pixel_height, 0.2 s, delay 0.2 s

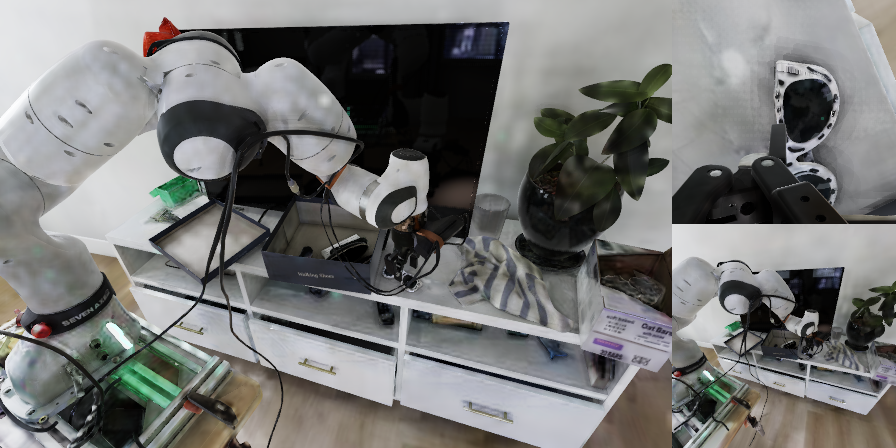R 144 647 695, 4 100 4, -73 6 -68, 60. Camera 714, -4 57 82, 100 6 0

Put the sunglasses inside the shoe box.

R409271057500497500501
